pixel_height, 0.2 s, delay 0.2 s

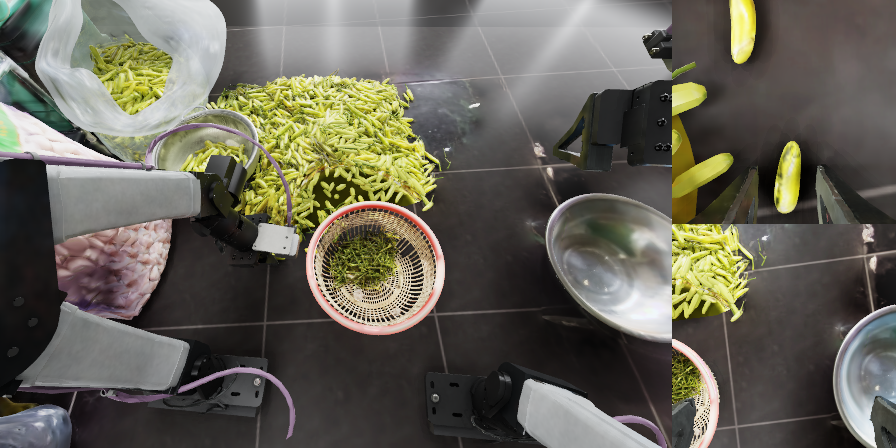R 290 245 203, 2 88 47, 100 1 -7, 90. L -151 547 195, 36 93 -5, -12 -1 -99, 29. Camera 562, -3 90 44, 100 4 0

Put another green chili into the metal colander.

R609150317 L275255015500500500479
